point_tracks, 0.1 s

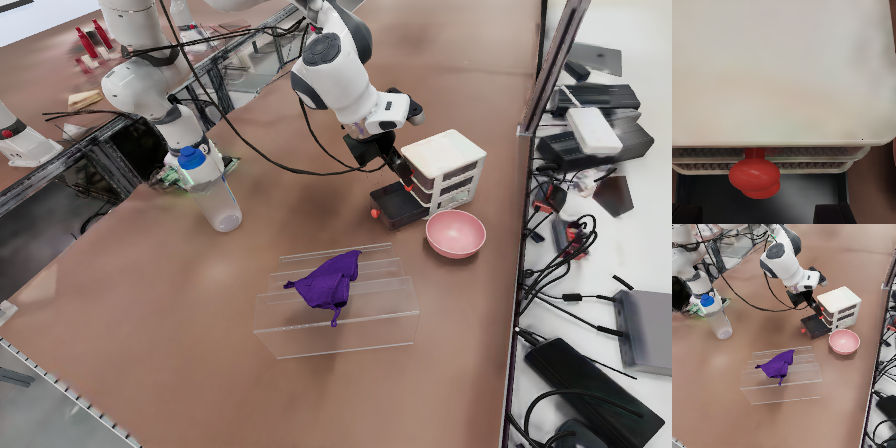R 161 -123 749, 52 43 74, 38 65 -65, 49. Camera 638, -12 -65 -75
0: (381.1, 144.2, 0.661)
1: (394.0, 167.0, 0.772)
2: (408.6, 182.2, 0.727)

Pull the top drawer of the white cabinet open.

0: (384.3, 146.5, 0.666)
1: (395.4, 168.4, 0.778)
2: (410.1, 184.0, 0.735)
